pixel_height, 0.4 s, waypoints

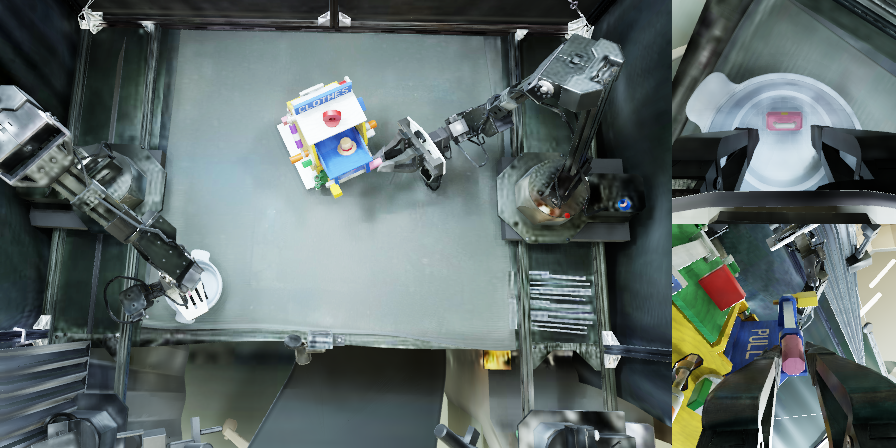R 94 923 303, -90 0 -43, 38 -46 -80, 14. L -305 1027 58, -23 97 -12, -49 -1 87, 41. Camera 1064, 1 98 19, 100 -1 0

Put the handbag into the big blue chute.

R379163141500500500486 L188289020502501501501
